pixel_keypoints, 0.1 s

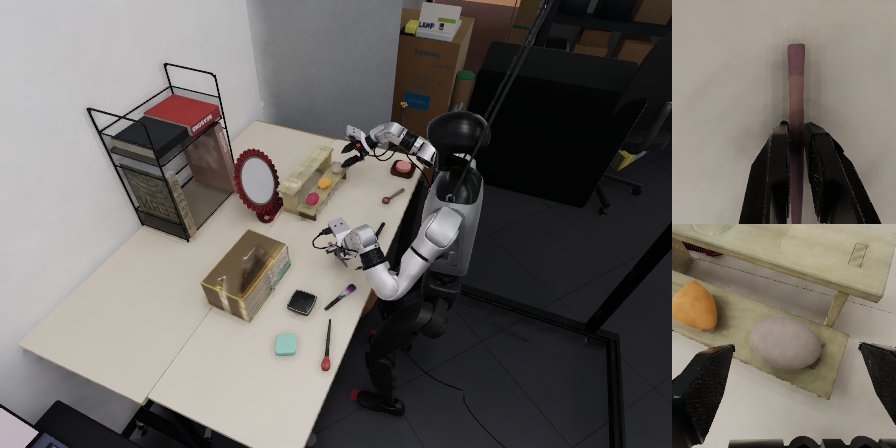R 29 -239 1456, -79 42 44, 3 -70 71, 82. L 8 92 1234, -28 24 93, 88 -33 35, 10. Camera 974, 0 -70 -71

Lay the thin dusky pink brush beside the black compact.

R535377500508415500508390500 L512540487500550484494554485
